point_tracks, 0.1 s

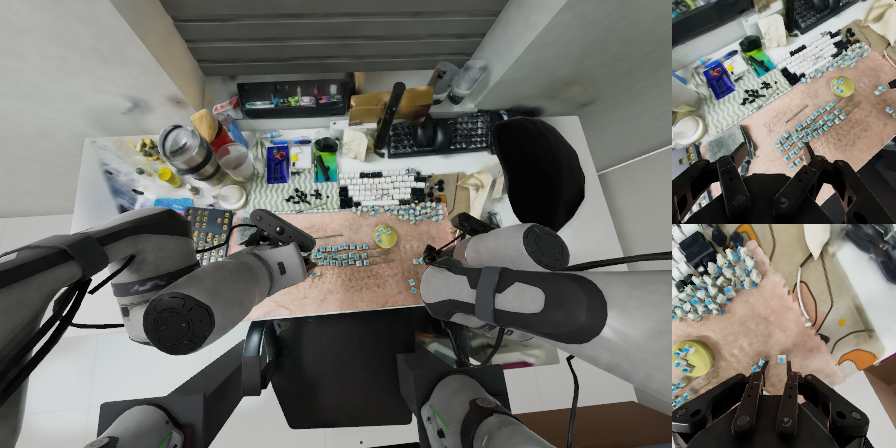R 278 113 684, -5 23 97, 87 49 -7, 31. L -104 54 591, 18 -14 97, 86 51 -8, 88. Camera 714, 4 -21 -98
0: (458.2, 260.7, 0.567)
1: (427.1, 259.9, 0.685)
2: (443.3, 269.0, 0.682)
10: (271.6, 260.6, 0.474)
11: (312.1, 258.2, 0.586)
12: (274.5, 235.0, 0.595)

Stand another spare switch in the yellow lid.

0: (459.0, 262.4, 0.574)
1: (428.4, 260.6, 0.693)
2: (444.4, 269.4, 0.690)
10: (271.7, 260.6, 0.474)
11: (312.2, 258.1, 0.586)
12: (274.6, 234.9, 0.595)
